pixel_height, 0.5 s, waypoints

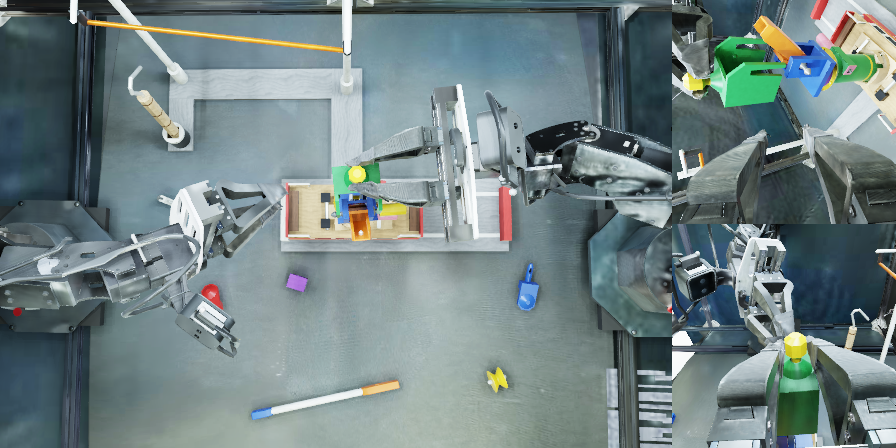R 12 532 94, -99 1 -10, -10 0 99, 16. L -78 580 75, 82 45 35, -34 88 -34, 25. Camera 857, -2 100 8, 100 2 0

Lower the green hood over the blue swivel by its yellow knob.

R359178319500500500484 L274200278500500500501
